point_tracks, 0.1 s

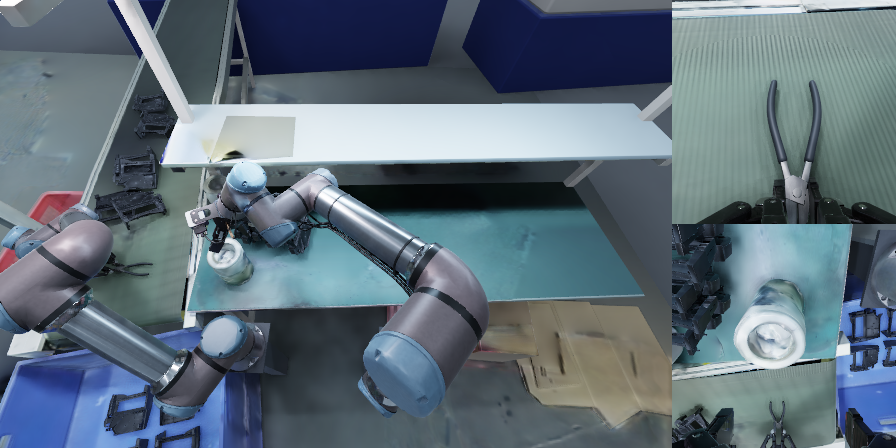R -355 34 796, -55 44 71, -2 84 -54, 88. L -886 183 1089, 47 46 75, 3 85 -53, 21. Camera 1032, 2 -53 -85
0: (227.3, 216.8, 0.711)
1: (221.4, 220.2, 0.825)
2: (211.9, 251.5, 0.768)
10: (83.7, 258.3, 0.998)
11: (116.3, 273.8, 1.078)
12: (120.4, 264.4, 1.100)

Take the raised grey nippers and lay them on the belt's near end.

0: (227.2, 216.8, 0.711)
1: (221.3, 220.2, 0.825)
2: (211.9, 251.4, 0.768)
10: (83.7, 258.3, 0.998)
11: (117.2, 272.0, 1.082)
12: (119.7, 266.2, 1.096)
